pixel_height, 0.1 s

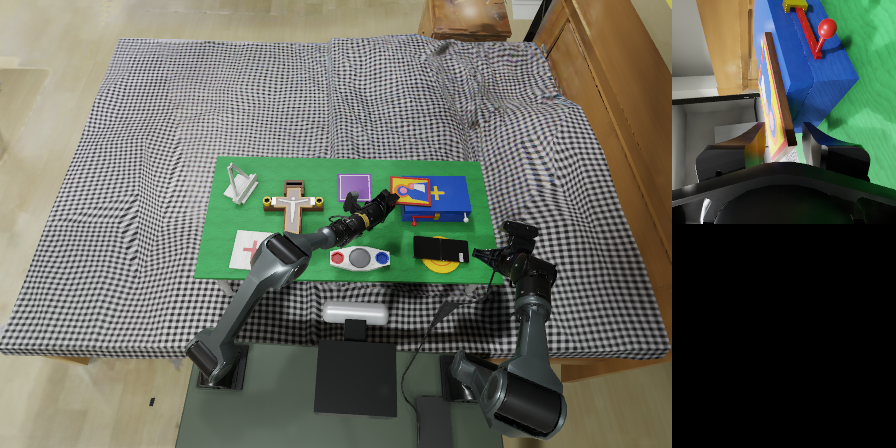R 421 888 384, 17 85 49, -95 0 32, 0. L 186 1003 617, 72 28 64, -21 96 -18, 33. Camera 1347, 1 88 47, 100 -2 0

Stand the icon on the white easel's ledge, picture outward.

R501259459 L393202344500500500499
